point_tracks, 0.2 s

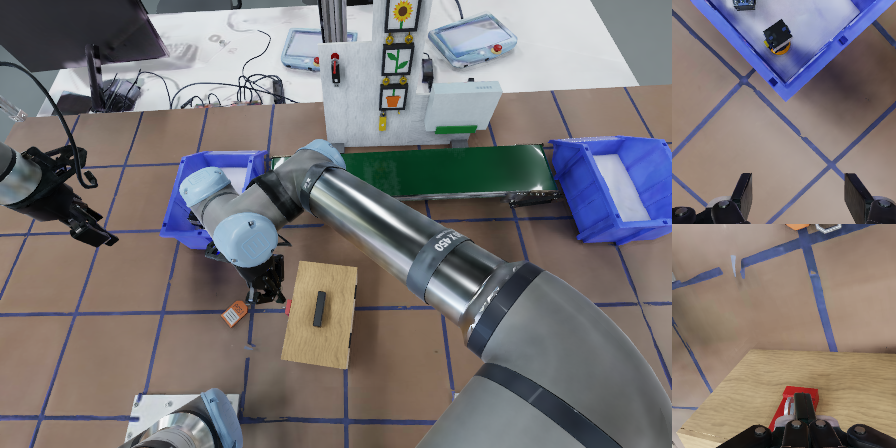R -125 164 686, 27 73 62, 30 -68 67, 0. L -468 11 624, 6 41 91, 71 62 -33, 68. Camera 814, -6 -41 -91
0: (255.9, 262.8, 0.611)
1: (277.5, 302.0, 0.679)
2: (281.3, 294.4, 0.692)
10: (50.7, 200.8, 0.515)
11: (114.4, 243.3, 0.610)
12: (94.3, 216.1, 0.639)

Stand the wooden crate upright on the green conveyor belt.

0: (260.9, 259.1, 0.556)
1: (277.8, 299.5, 0.633)
2: (284.1, 292.1, 0.644)
10: (50.7, 200.6, 0.515)
11: (114.4, 243.2, 0.610)
12: (94.2, 216.1, 0.639)
